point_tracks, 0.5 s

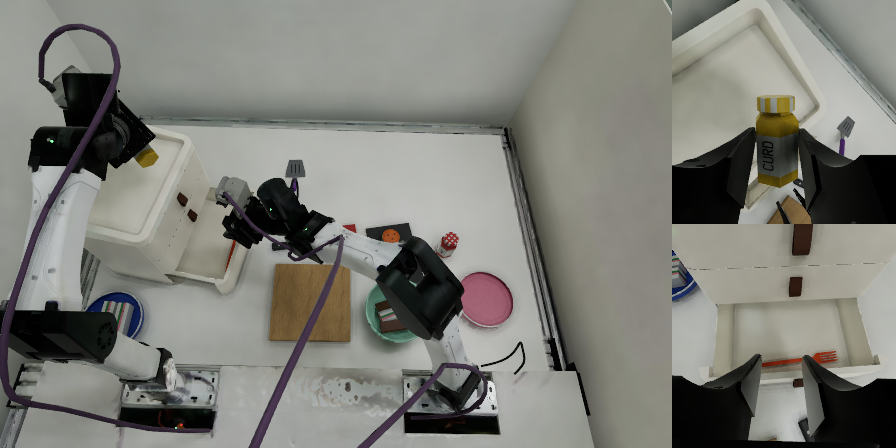R -234 3 898, -90 -7 44, 28 -86 43, 37. L -394 -159 774, -36 -33 87, 74 -67 6, 40. Camera 963, 2 -47 -88
0: (276.2, 229.7, 0.845)
1: (226.6, 236.6, 0.885)
2: (236.7, 214.6, 0.910)
10: (126.2, 152.5, 0.669)
11: (144.0, 131.5, 0.776)
12: (120.1, 151.9, 0.772)

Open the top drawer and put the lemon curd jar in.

0: (260.5, 214.7, 0.865)
1: (206.8, 221.4, 0.882)
2: (215.8, 199.2, 0.908)
10: (126.2, 152.4, 0.669)
11: (141.7, 133.5, 0.775)
12: (122.5, 149.9, 0.773)
